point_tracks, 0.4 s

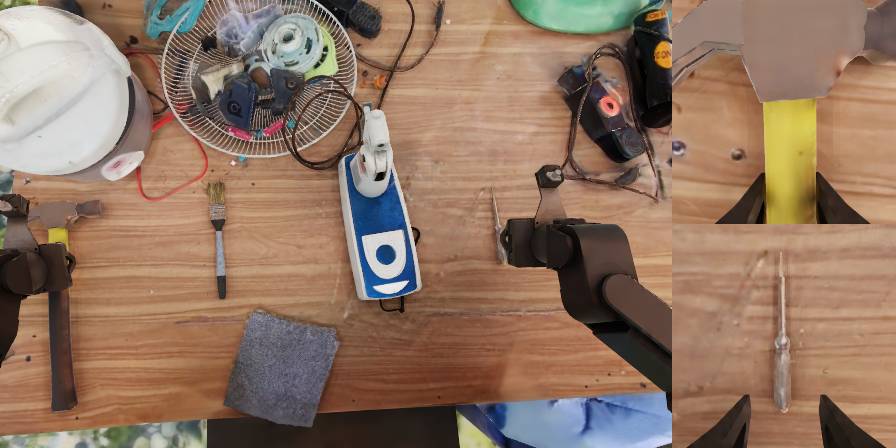R 288 22 677, -7 -4 100, 100 -3 7, 42. L -434 62 674, -11 -4 99, 98 -14 10, 28. Camera 716, 6 -22 -97
0: (563.6, 244.9, 0.558)
1: (499.2, 238.8, 0.675)
2: (537.0, 237.4, 0.679)
10: (11.2, 275.3, 0.555)
11: (76.3, 260.8, 0.677)
12: (44.5, 265.4, 0.672)

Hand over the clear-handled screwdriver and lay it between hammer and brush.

0: (553.3, 243.2, 0.583)
1: (493.0, 237.5, 0.701)
2: (529.5, 236.1, 0.705)
10: (8.8, 275.8, 0.551)
11: (83.8, 260.1, 0.674)
12: (34.0, 267.3, 0.666)
